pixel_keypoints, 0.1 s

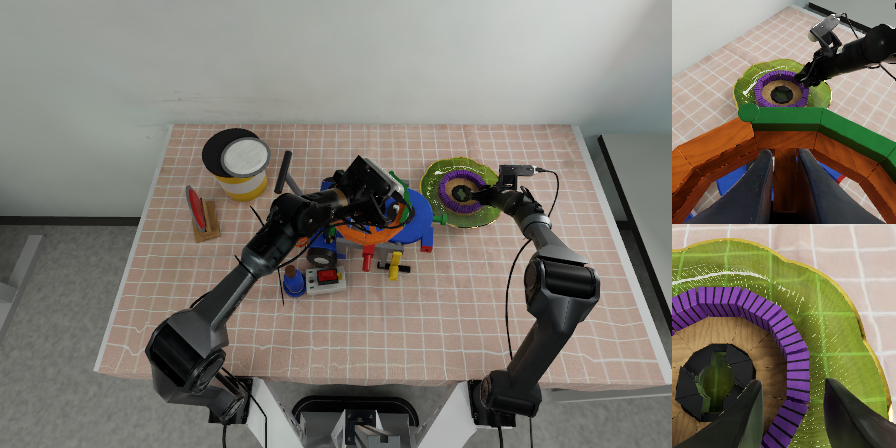R 434 -92 1036, 5 -25 97, 100 3 -4, 32. L 96 -63 721, 70 -20 68, 60 69 -41, 12. Camera 947, -2 -47 -88

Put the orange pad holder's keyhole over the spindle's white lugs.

R668463500640452500662452500 L518455524557453535551443528
